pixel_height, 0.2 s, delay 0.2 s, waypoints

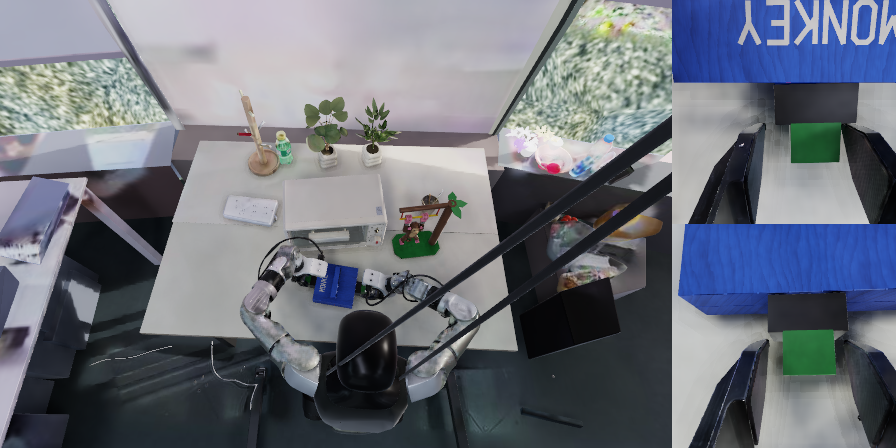R 83 1119 360, -67 73 13, 20 1 98, 40. L -100 1114 396, 24 97 -4, -18 0 -98, 40. Camera 1137, -1 88 47, 100 1 0

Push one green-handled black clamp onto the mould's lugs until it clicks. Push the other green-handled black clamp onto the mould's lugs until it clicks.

R371289035501499501501 L305276045500500501501
